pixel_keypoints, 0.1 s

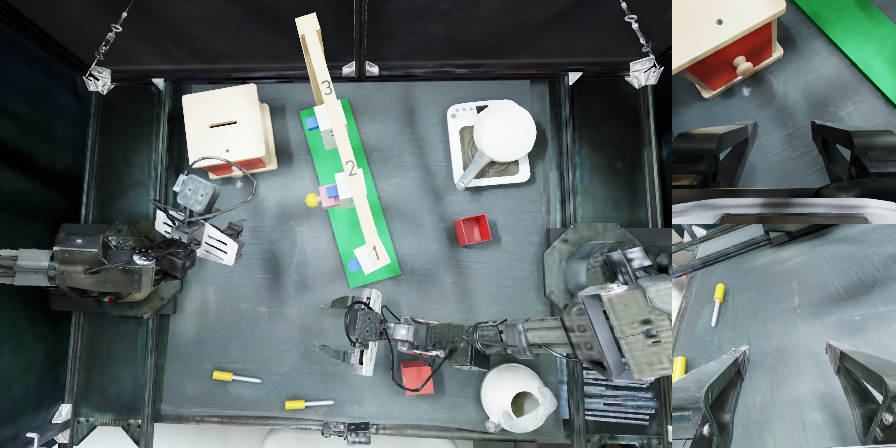R -25 197 770, -91 -1 41, 16 -93 34, 65. L -199 -12 743, 31 -39 87, 90 41 -14, 46. Camera 851, -5 -11 -99

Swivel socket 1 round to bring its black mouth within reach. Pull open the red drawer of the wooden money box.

R559671493492676488506610479 L359512488408478496377467494
